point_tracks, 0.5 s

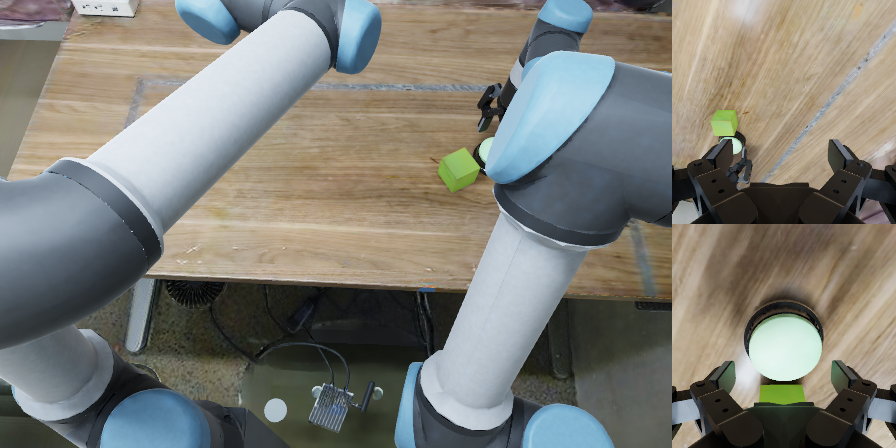R 320 -159 1039, -12 57 81, 50 74 -45, 85. L -1 -286 822, 31 28 91, -47 -79 40, 85. Camera 914, 0 -45 -89
0: (522.2, 97.2, 0.942)
1: (480.9, 126.1, 1.062)
2: (514.3, 161.8, 1.016)
10: (307.8, -10.7, 0.713)
11: (320.1, 21.0, 0.843)
12: (351.2, 64.2, 0.801)

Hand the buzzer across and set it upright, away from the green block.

0: (546.3, 91.9, 0.944)
1: (493.6, 119.4, 1.057)
2: (525.5, 157.6, 1.015)
10: (307.9, -10.5, 0.713)
11: (320.1, 21.2, 0.844)
12: (351.3, 64.4, 0.801)
